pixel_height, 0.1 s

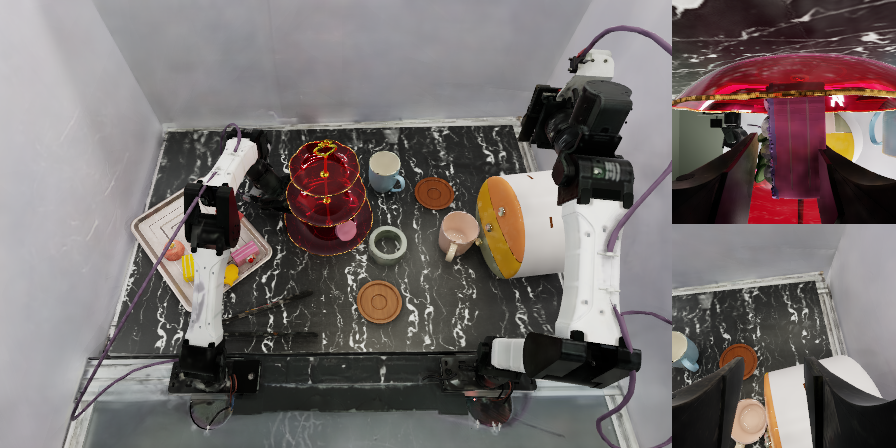R 366 556 543, 13 32 94, 99 0 -13, 48. L -105 897 575, 57 78 -26, 39 2 92, 39. Camera 965, -2 86 50, 100 3 0

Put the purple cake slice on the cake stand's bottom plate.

R542119408500500500500 L305207061502500502461
